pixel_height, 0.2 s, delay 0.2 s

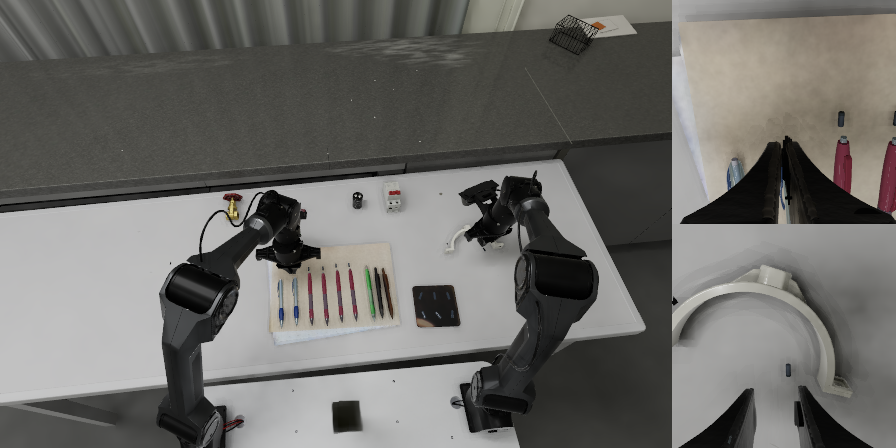R 344 884 491, 4 100 3, 92 -4 40, 19. L -126 900 427, 0 100 -2, 100 0 1, 3. Camera 942, -2 85 52, 100 2 0

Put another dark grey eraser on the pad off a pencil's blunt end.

R487242043496498503499 L293266046502494501497
